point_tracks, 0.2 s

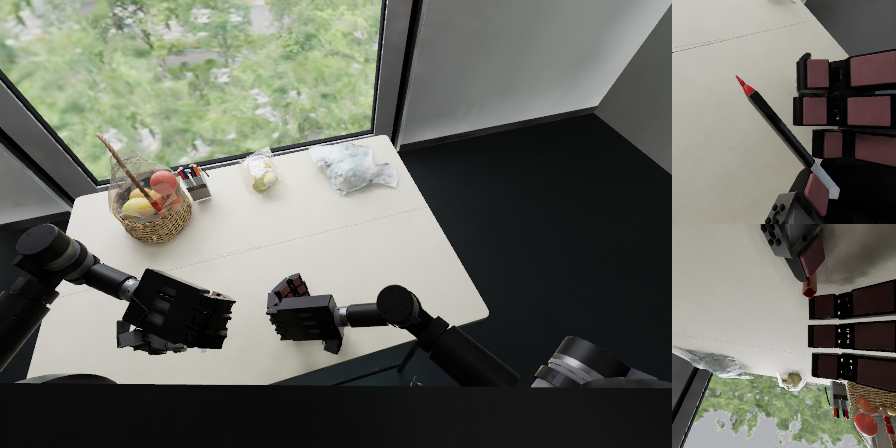R -73 215 887, -21 54 81, -76 -61 21, 34, tips -22 93 159, -36 127 155, -38 146 130, -35 166 105. L -278 246 713, 27 96 8, -93 28 -26, 8, tips -17 -100 157, -23 -117 136, -40 -123 102, -39 -141 77. Base. Camera 863, -1 -59 -81
0: (316.8, 284.7, 0.790)
1: (317.0, 307.9, 0.882)
2: (302.6, 295.1, 0.893)
3: (-0.022, 0.093, 0.159)
4: (-0.036, 0.127, 0.155)
5: (-0.038, 0.146, 0.130)
6: (-0.035, 0.166, 0.105)
10: (194.8, 283.5, 0.703)
11: (204.6, 336.7, 0.709)
12: (217.5, 332.1, 0.716)
13: (-0.017, -0.100, 0.157)
14: (-0.023, -0.117, 0.136)
15: (-0.040, -0.123, 0.102)
16: (-0.039, -0.141, 0.077)
base: (0.000, 0.000, 0.000)

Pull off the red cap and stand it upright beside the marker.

0: (317.3, 284.9, 0.789)
1: (317.1, 307.9, 0.882)
2: (303.2, 295.6, 0.892)
4: (-0.036, 0.125, 0.154)
5: (-0.039, 0.144, 0.129)
6: (-0.036, 0.165, 0.104)
10: (194.7, 283.6, 0.702)
11: (204.8, 336.7, 0.709)
12: (217.1, 332.3, 0.716)
13: (-0.016, -0.100, 0.157)
